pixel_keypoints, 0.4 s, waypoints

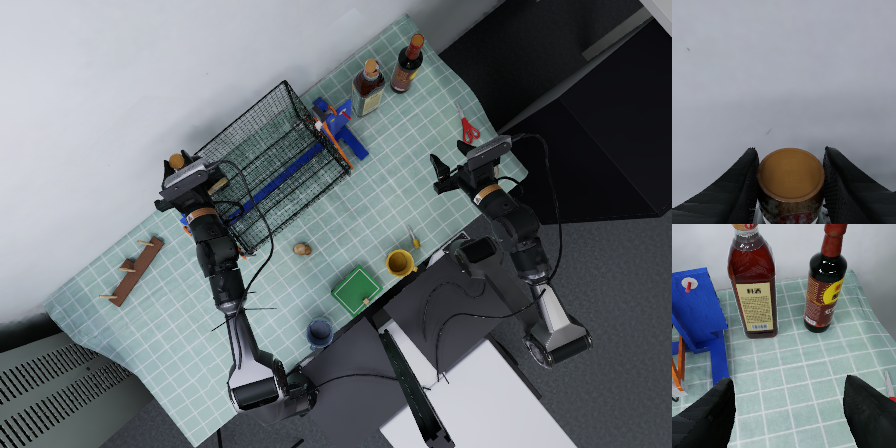R 241 -153 804, -36 -70 62, 89 -45 2, 59. L -320 -126 755, -47 -81 34, 87 -50 2, 32. Camera 1085, 0 -4 -100

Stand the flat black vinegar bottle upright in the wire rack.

R644448499593409500628381500 L375485560360413553352419554
